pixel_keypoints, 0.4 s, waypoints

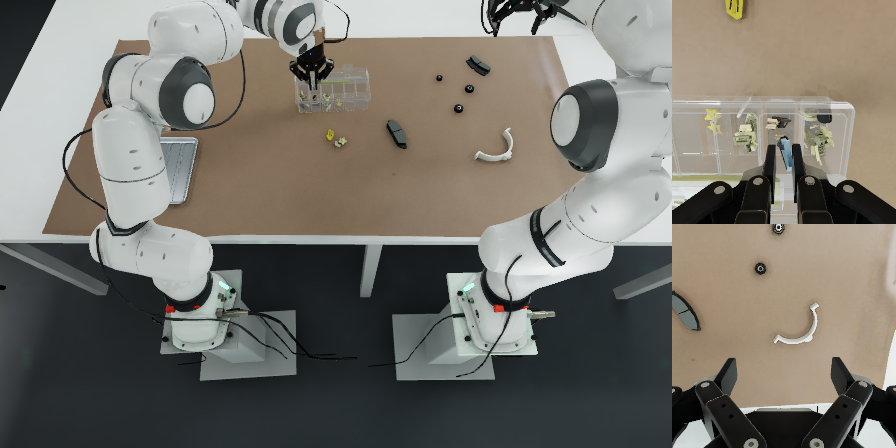R 430 -459 934, 8 49 87, 100 0 -9, 87. L -71 -434 1204, 1 45 89, -100 5 -2, 15. Camera 987, -2 -43 -90

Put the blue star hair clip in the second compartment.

R694145500652219500701216500 L476247519475294518482293518
